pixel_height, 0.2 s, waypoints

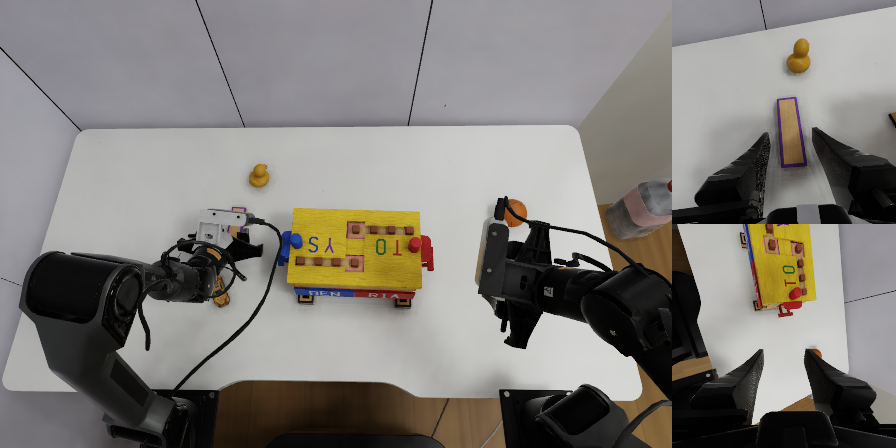R 209 614 180, -24 89 40, 22 -35 91, 55. L -249 824 341, 6 72 70, 100 0 -9, 55. Camera 854, -3 92 40, 100 4 0

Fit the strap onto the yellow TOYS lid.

R495277240500500500501 L233230026502500500501
